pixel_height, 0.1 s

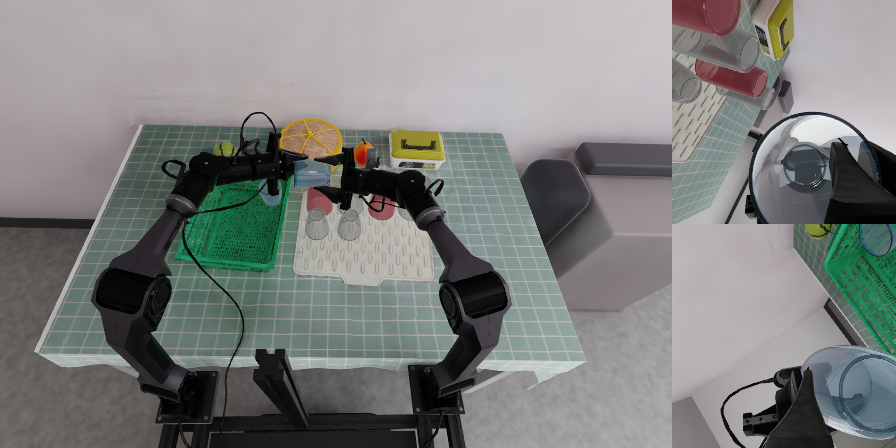R -19 631 566, -85 27 45, -1 85 -52, 61. L -65 606 583, 80 32 50, 10 -90 43, 13. Camera 926, 2 83 56, 100 -3 0

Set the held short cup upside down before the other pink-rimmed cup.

R319173296500500500482 L302158333502501497521
